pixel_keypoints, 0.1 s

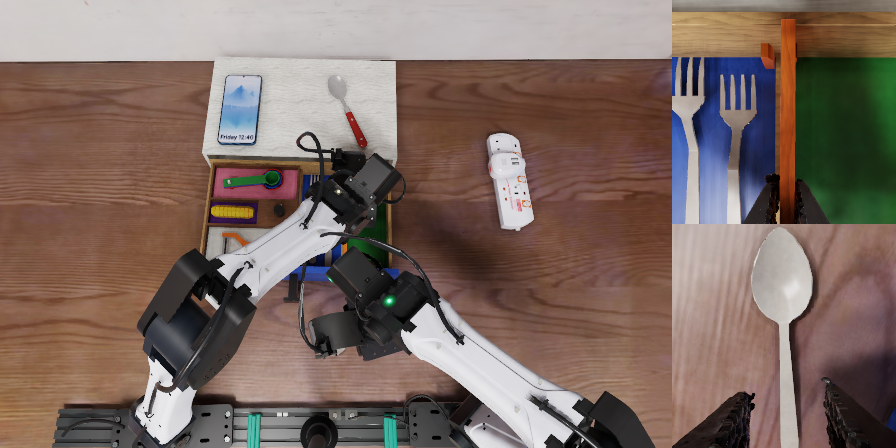R 44 181 767, -17 37 91, -28 -91 31, 34. L 20 -39 867, 1 -14 99, 100 3 -1, 6. Camera 866, 1 -32 -95

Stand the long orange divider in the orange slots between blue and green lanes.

R544641500529681501521638499 L511480502515470502505470502
